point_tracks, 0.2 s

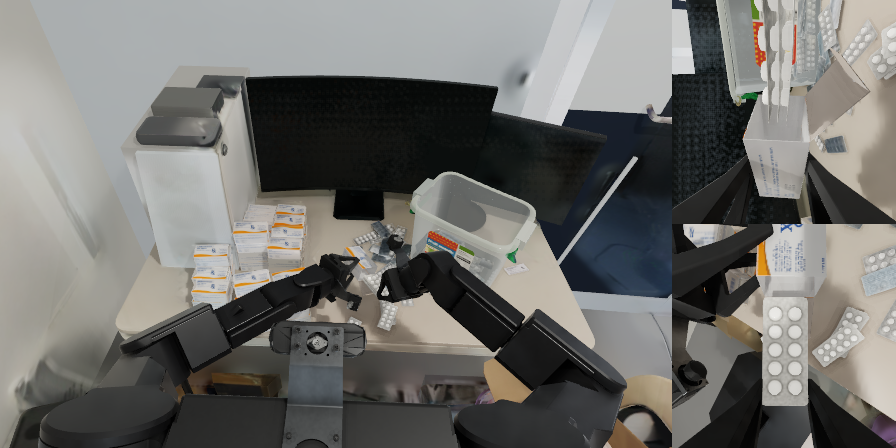R 116 161 955, -46 45 76, 84 -6 55, 33. L 42 106 1026, 71 -26 66, -19 83 53, 40. Camera 945, 1 -73 -69
0: (418.8, 275.0, 0.864)
1: (377.6, 295.7, 0.940)
2: (395.4, 292.1, 0.969)
10: (317.2, 284.1, 0.947)
11: (350.5, 276.1, 1.042)
12: (355.6, 257.5, 1.010)

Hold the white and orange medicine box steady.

0: (418.1, 273.3, 0.869)
1: (378.5, 293.7, 0.948)
2: (394.4, 290.4, 0.974)
10: (317.1, 284.0, 0.947)
11: (350.6, 275.7, 1.041)
12: (355.5, 258.0, 1.011)
